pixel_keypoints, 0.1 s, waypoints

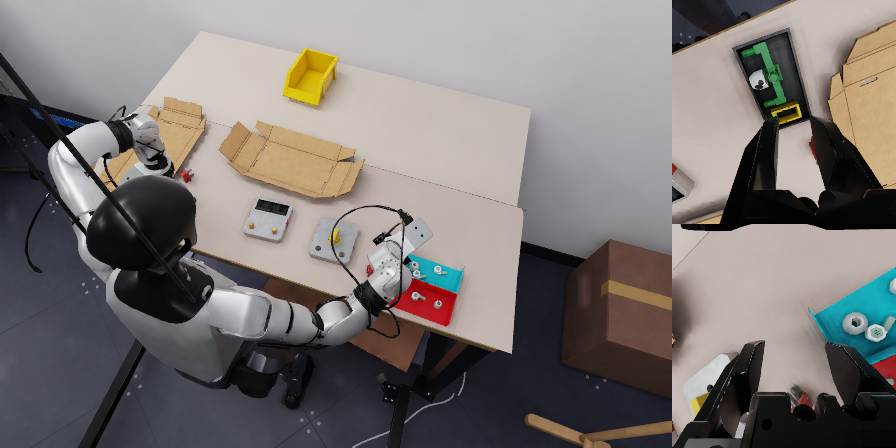R 133 53 974, 20 -5 98, 60 80 -8, 50. L -416 -84 1035, -14 52 84, -76 -60 25, 25. Camera 937, 0 -50 -86

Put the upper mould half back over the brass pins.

R554555501534522495564543506 L320394513330433515345435526
